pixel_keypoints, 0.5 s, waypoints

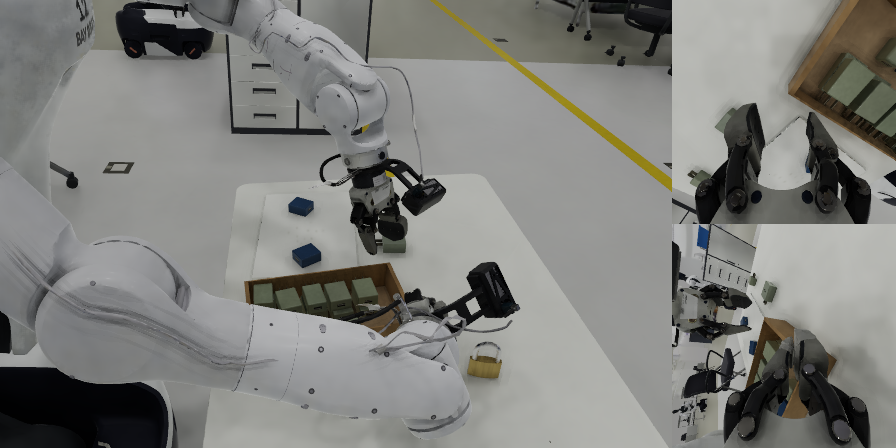R 133 123 789, 18 -18 97, 44 90 8, 0. L 81 32 909, 22 90 37, -69 41 -59, 53. Camera 612, 0 -83 -55

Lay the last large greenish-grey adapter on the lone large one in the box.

R584673503581620504587638503 L539413553555516556556480577
